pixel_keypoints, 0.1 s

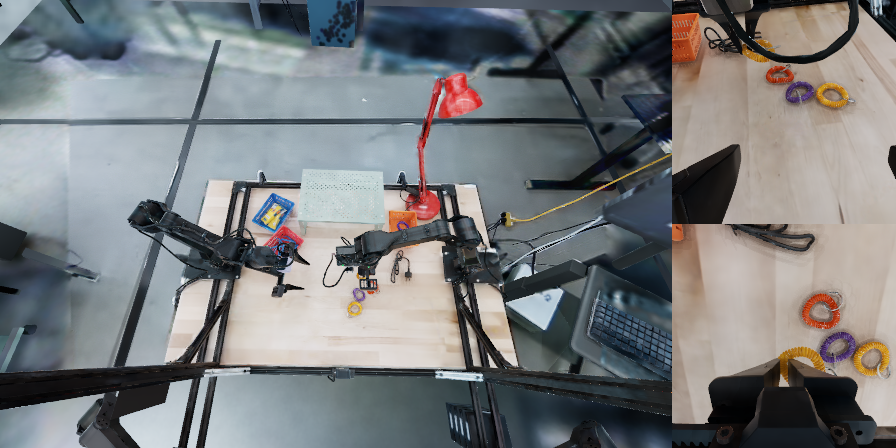R 106 160 976, 1 42 91, 0 91 -42, 6. L -109 174 911, 83 36 42, -17 89 -42, 79. Camera 1043, 0 -43 -90

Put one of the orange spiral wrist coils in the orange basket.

R549541507544555503543561508 L435562500
